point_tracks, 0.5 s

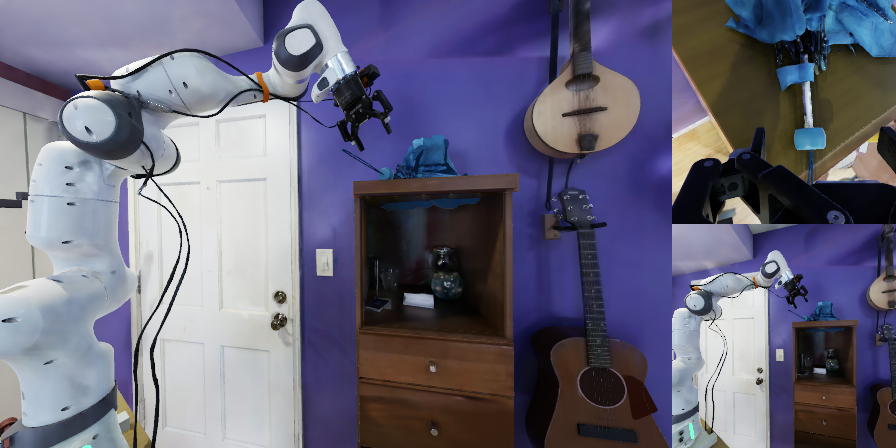R 111 -225 587, 53 81 24, 70 -26 -67, 88. Camera 289, -1 -100 -1
0: (353.9, 101.5, 0.558)
1: (360.8, 152.2, 0.622)
2: (393.0, 132.2, 0.551)

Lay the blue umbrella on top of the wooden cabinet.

0: (353.6, 101.1, 0.558)
1: (360.6, 151.8, 0.622)
2: (392.8, 131.7, 0.551)
